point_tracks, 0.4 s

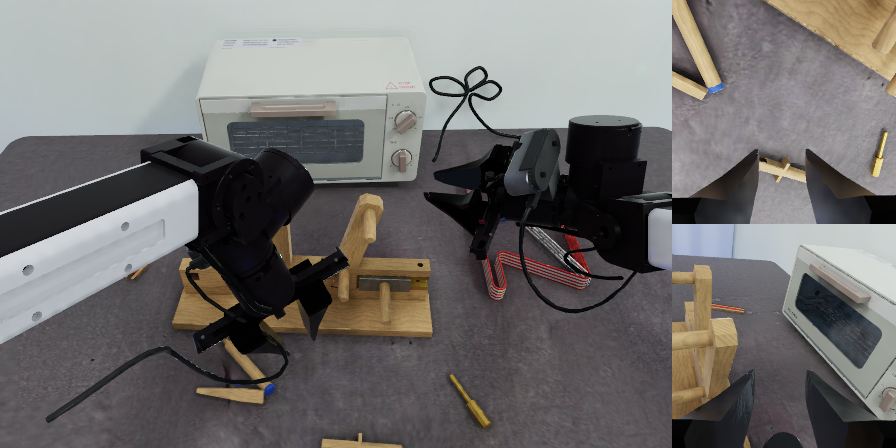R 123 -44 631, -84 -15 53, 45 -74 50, 32. L -43 128 578, 28 68 68, 86 -49 14, 30. Camera 606, 0 -73 -69
0: (542.1, 200.0, 0.567)
1: (430.4, 203.0, 0.618)
2: (445.5, 172.9, 0.644)
10: (256.1, 273.5, 0.496)
11: (316.8, 328.2, 0.582)
12: (277.6, 351.7, 0.575)

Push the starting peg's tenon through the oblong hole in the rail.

0: (542.1, 199.8, 0.567)
1: (430.4, 203.2, 0.617)
2: (445.6, 172.6, 0.644)
10: (328.2, 319.1, 0.490)
11: (354.4, 366.9, 0.586)
12: (333.0, 404.5, 0.557)
